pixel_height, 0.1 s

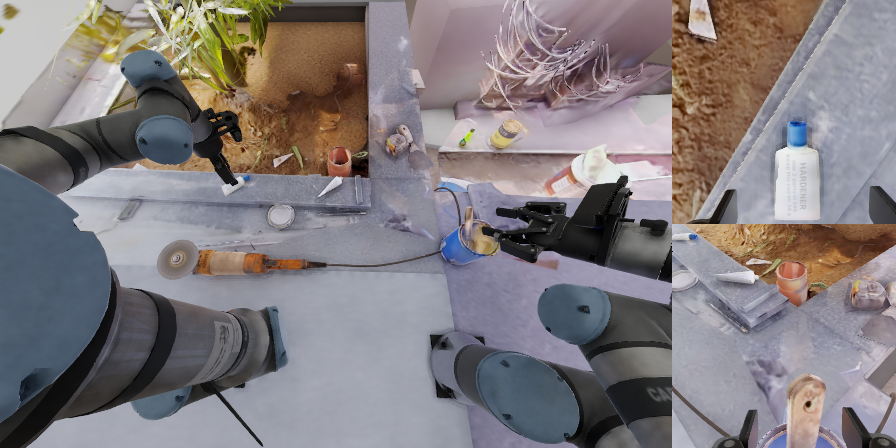R 339 445 184, -54 67 51, 70 1 72, 60. L -334 551 392, 0 100 0, 51 0 -86, 87. Camera 648, -2 93 37, 100 2 0

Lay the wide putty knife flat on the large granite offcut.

R501219221501500500506 L230174097500500500499
